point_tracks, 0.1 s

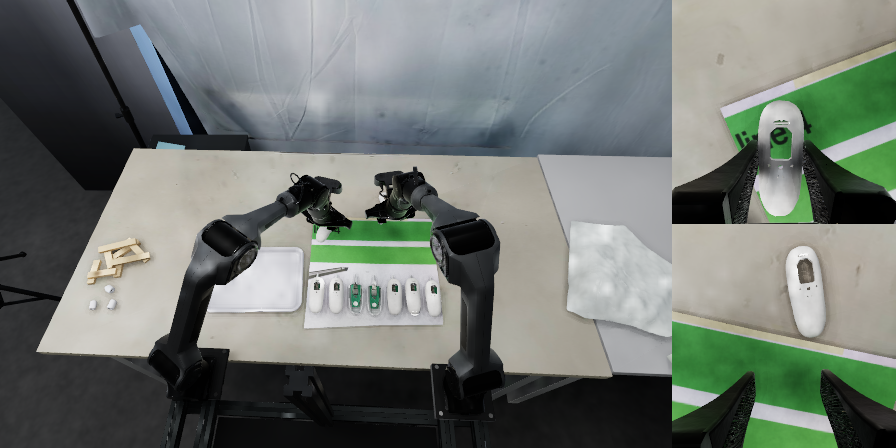R 156 -19 1055, -4 31 95, 98 -17 9, 52. L -25 1 1060, 13 35 93, 91 33 -25, 36. Camera 931, -1 -55 -83
0: (399.3, 201.7, 0.941)
1: (378.6, 219.6, 1.052)
2: (403.2, 215.2, 1.059)
10: (320.1, 207.8, 0.949)
11: (336.1, 227.5, 1.053)
12: (318.2, 221.0, 1.067)

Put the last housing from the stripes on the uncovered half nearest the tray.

0: (399.1, 185.3, 0.978)
1: (378.9, 205.9, 1.086)
2: (402.2, 200.2, 1.096)
10: (328.9, 222.7, 0.906)
11: (343.6, 240.4, 1.013)
12: (325.8, 235.8, 1.023)
